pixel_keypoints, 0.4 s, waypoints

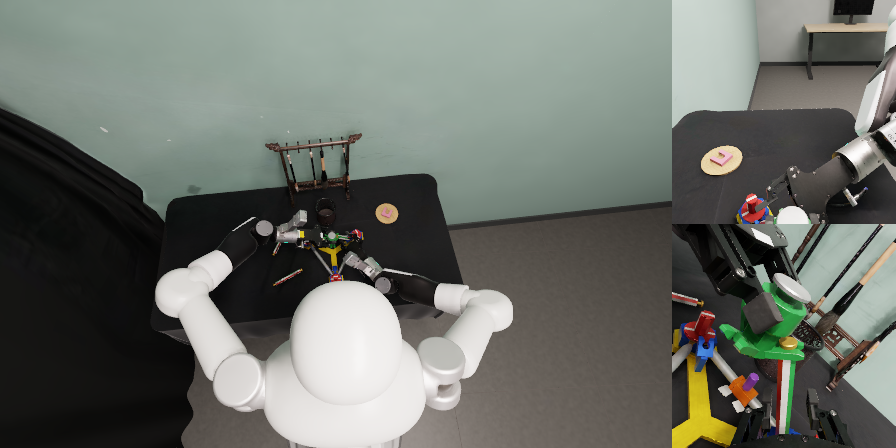R 37 56 1276, -58 -66 48, 64 -73 -22, 33. L -19 50 1198, 93 7 36, 10 89 -44, 34. Camera 1267, -2 -44 -90

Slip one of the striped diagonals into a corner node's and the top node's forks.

R525557502502530502513514499 L464517500496524506494516494
